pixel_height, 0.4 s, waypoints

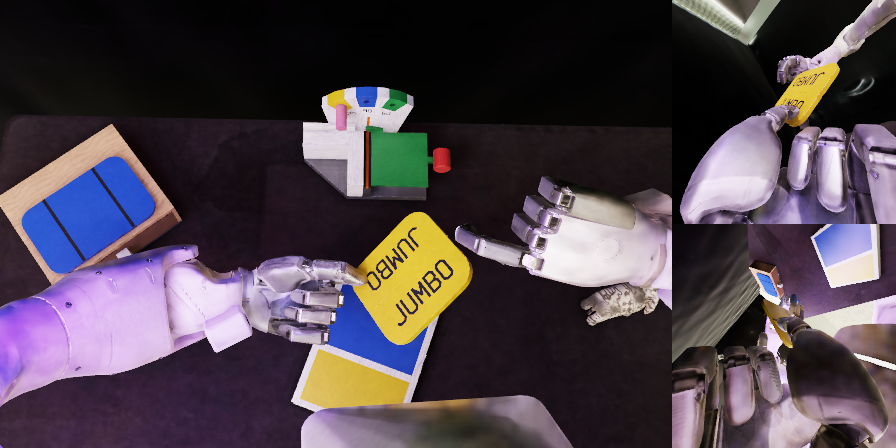R 147 688 223, -67 62 40, 61 77 -17, 27, tips -55 -77 196, -50 -109 196, -28 -77 100, -9 -79 93, 10 -87 83. L 36 765 200, 79 -60 -13, 59 80 -15, 5, tips -42 89 190, -43 101 191, -23 75 103, -3 77 97, 16 85 87. Camera 1050, 0 95 33, 100 0 0

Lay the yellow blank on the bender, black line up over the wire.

R480238362500500500499 L381280290502507499495i500500500
